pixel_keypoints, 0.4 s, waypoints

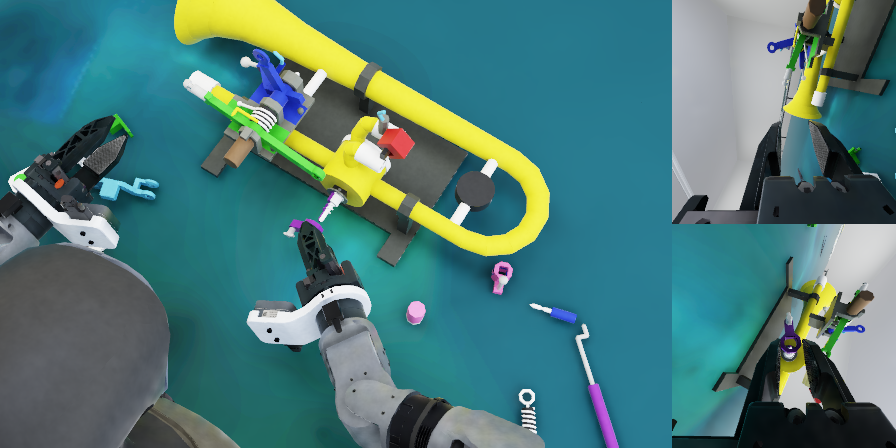R -25 14 930, -28 -71 65, -32 -56 -76, 22. L -229 -91 904, 64 -72 28, 16 48 86, 29. Camera 949, 0 -36 -93

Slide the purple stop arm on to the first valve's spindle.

R505655501482529493475511507 L197493500291391502271348498
